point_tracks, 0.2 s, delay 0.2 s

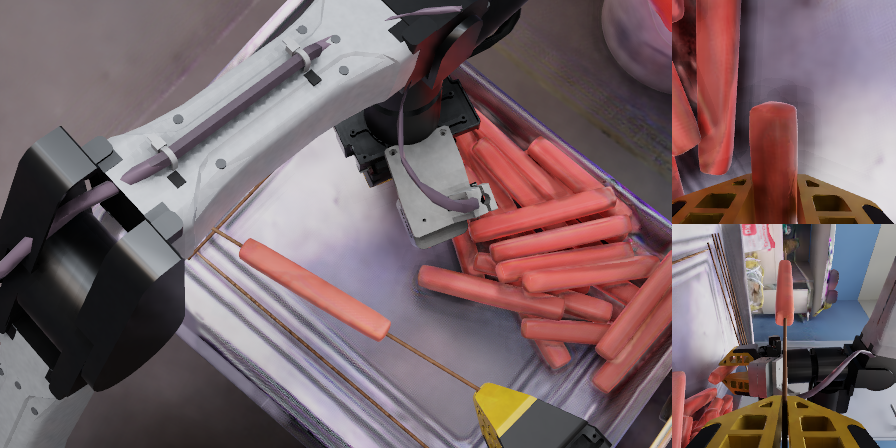R 106 121 609, -69 -70 19, 0 -27 -96, 1. L 55 -52 756, 6 37 93, -92 38 -8, 17. Camera 1001, 0 -26 -97
0: (625.0, 538.5, 0.586)
1: (489.4, 404.3, 0.619)
2: (494.7, 402.0, 0.599)
10: (402.2, 90.6, 0.645)
11: (381.6, 170.7, 0.755)
12: (421.7, 154.5, 0.758)

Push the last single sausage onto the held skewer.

0: (624.9, 538.6, 0.586)
1: (489.5, 404.3, 0.619)
2: (494.5, 402.1, 0.600)
10: (402.3, 99.7, 0.665)
11: (378.5, 179.1, 0.773)
12: (414.0, 165.7, 0.777)
